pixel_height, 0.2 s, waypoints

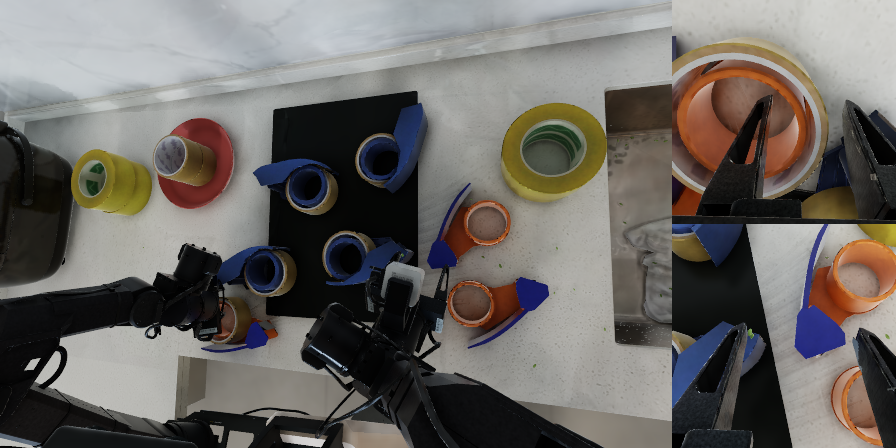R -87 595 1, 20 64 75, 97 1 -26, 65. L -498 686 -69, -24 97 -4, -15 1 99, 41. Camera 719, -34 93 11, 94 34 0

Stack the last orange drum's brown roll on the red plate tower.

R401253110499483500501 L216302057501500499501
